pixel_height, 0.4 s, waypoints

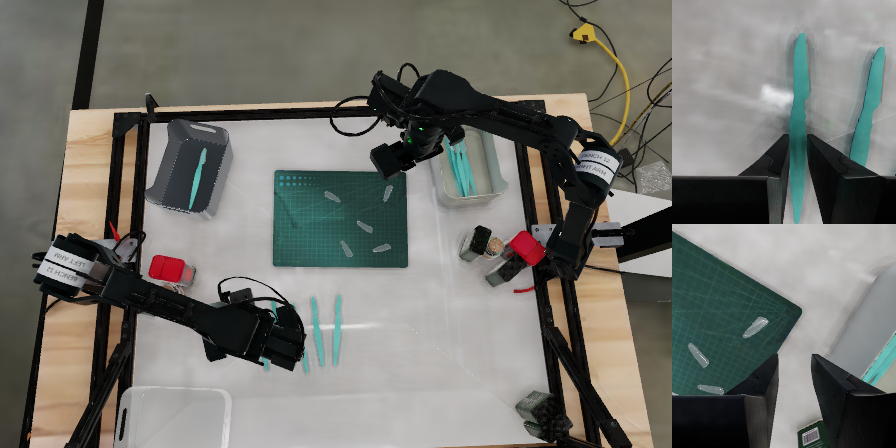R 158 904 373, -2 100 -3, 87 3 49, 20. L -153 1003 38, -2 100 1, 96 1 28, 10. Camera 1017, 1 97 26, 100 -1 0

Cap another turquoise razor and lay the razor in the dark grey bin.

R349184076506452503501 L255334045500500500490
